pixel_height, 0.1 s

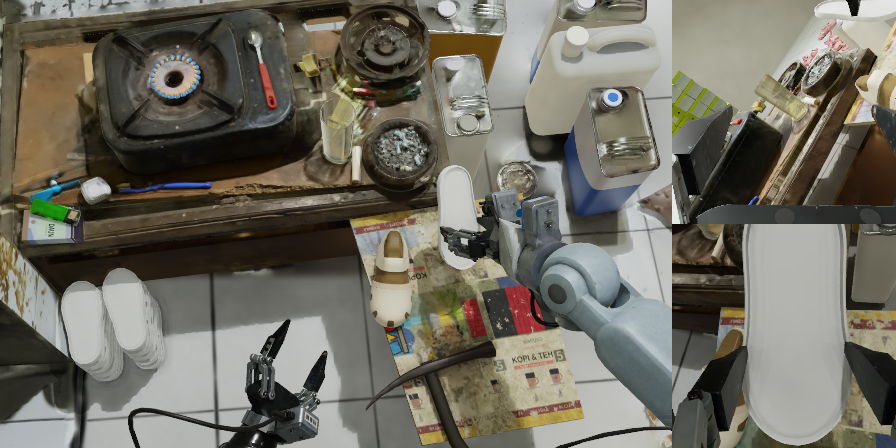R 195 1257 488, -37 75 54, 92 22 32, 65. L -41 1191 292, 42 6 91, 56 77 -31, 89. Camera 1405, 0 93 36, 100 0 0

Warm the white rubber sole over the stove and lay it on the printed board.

R457230153513487497459 L314337216504502505499
